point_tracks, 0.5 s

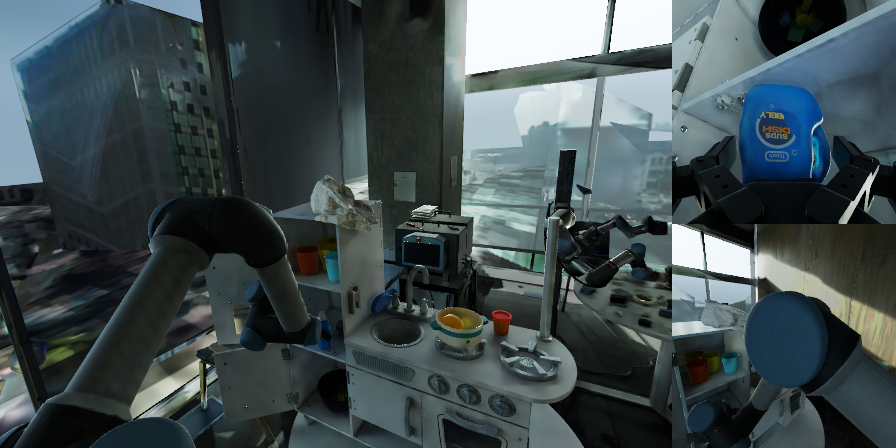R -43 364 1120, 68 57 46, -44 -19 88, 85. Camera 585, -7 -97 -24
0: (297.6, 315.5, 1.064)
1: (329.9, 338.7, 1.074)
2: (317.4, 324.0, 1.166)

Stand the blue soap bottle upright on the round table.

0: (296.9, 315.6, 1.063)
1: (329.3, 338.8, 1.073)
2: (316.7, 324.1, 1.165)
